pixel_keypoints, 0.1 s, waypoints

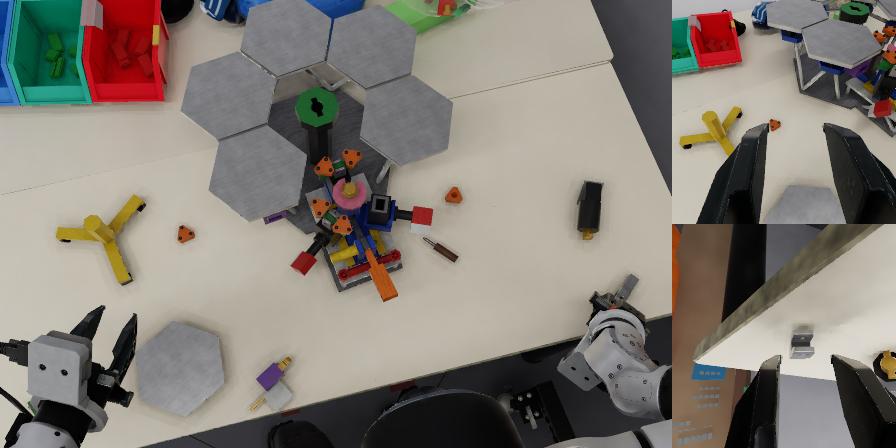R 376 111 907, 39 -23 89, -78 -59 19, 28. L -227 98 699, 22 -74 64, 97 22 -7, 31. Camera 929, 0 -31 -95

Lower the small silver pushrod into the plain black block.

R779668515795634514767604513 L225804501302650501259635500
